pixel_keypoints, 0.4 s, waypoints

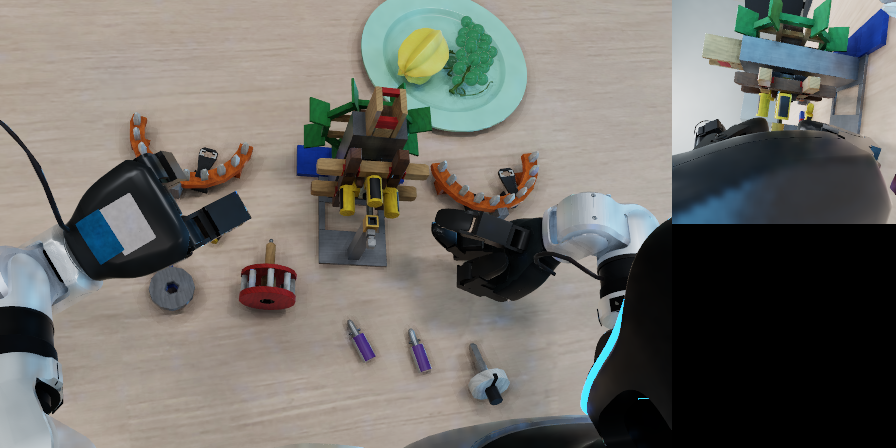R 115 3 730, -91 -42 7, -6 29 96, 25, tips -34 68 133, -34 99 125, -59 42 53. L -114 -4 588, 42 -1 91, 88 -23 -41, 27, tips 25 66 118, 26 101 121, 54 44 49. Camera 728, 19 -41 -89

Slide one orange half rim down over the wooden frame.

R746507466633476502635478497t500500500i500499500 L277492500397483498352502502t500501500i500500500
